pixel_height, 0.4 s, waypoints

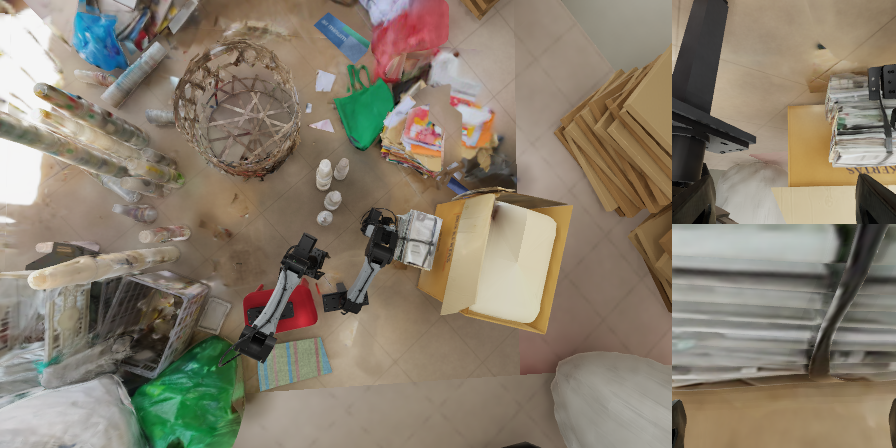R 419 1215 -22, 86 48 -17, -19 0 -98, 98. L 42 954 -153, 59 77 -23, 34 2 94, 67. Camera 1300, 9 100 2, 100 -9 0

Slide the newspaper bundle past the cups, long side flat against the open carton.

R391234072497502494500 L325265345500500500501
